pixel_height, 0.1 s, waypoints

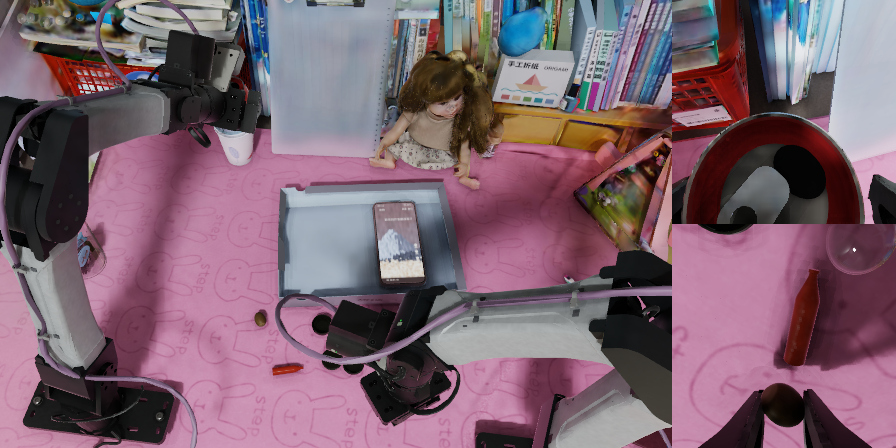R 90 806 263, 1 100 -1, 88 0 48, 20. L -181 690 748, 22 66 72, 96 0 -29, 89. Camera 834, 0 81 58, 100 0 0

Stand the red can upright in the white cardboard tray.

R413378071501500501487 L231103145501500499501
